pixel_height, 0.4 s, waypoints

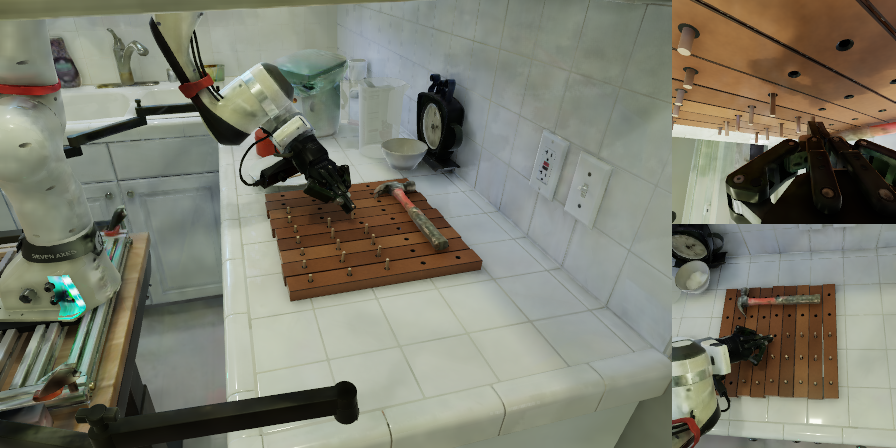R 25 442 799, 60 62 -51, 64 0 77, 4. Camera 500, 0 52 86, 100 0 0

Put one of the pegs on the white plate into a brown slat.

R353210050500500500496
